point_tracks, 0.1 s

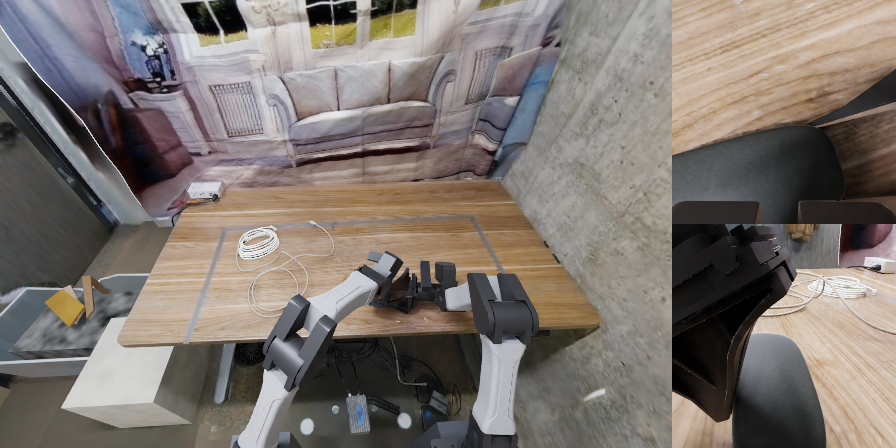R 169 240 930, -98 -2 21, 16 -70 69, 54. L 120 253 888, 17 28 94, 94 23 -24, 0. Camera 841, -2 -70 -71
0: (425.7, 299.7, 0.905)
1: (387.2, 307.2, 0.904)
2: (387.9, 287.3, 0.955)
10: (372.4, 303.9, 0.775)
11: (377.4, 305.4, 0.886)
12: (371.2, 303.6, 0.891)

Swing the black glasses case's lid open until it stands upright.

0: (425.8, 301.0, 0.906)
1: (387.3, 306.6, 0.910)
2: (388.2, 289.9, 0.955)
10: (372.1, 298.9, 0.770)
11: (377.0, 299.8, 0.883)
12: (370.7, 298.0, 0.887)
